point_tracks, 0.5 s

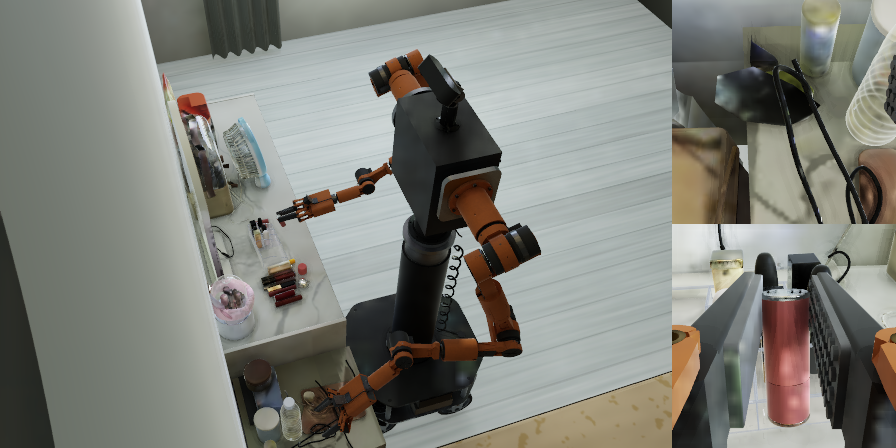R -194 -28 2322, -95 31 -2, -25 -72 64, 18. L -44 568 1858, -69 63 36, -30 -70 65, 72. Base. Camera 1839, 0 -66 -76
0: (313.6, 205.7, 2.324)
1: (282.6, 220.1, 2.309)
2: (280.5, 212.5, 2.334)
10: (350.0, 401.0, 1.815)
11: (316.1, 409.0, 1.888)
12: (325.3, 438.0, 1.828)
base: (0.000, 0.000, 0.000)

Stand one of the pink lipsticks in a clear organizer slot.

0: (310.6, 217.6, 2.347)
1: (280.0, 227.1, 2.301)
2: (277.7, 222.0, 2.316)
10: (350.0, 400.9, 1.815)
11: (316.1, 409.0, 1.888)
12: (325.3, 438.0, 1.828)
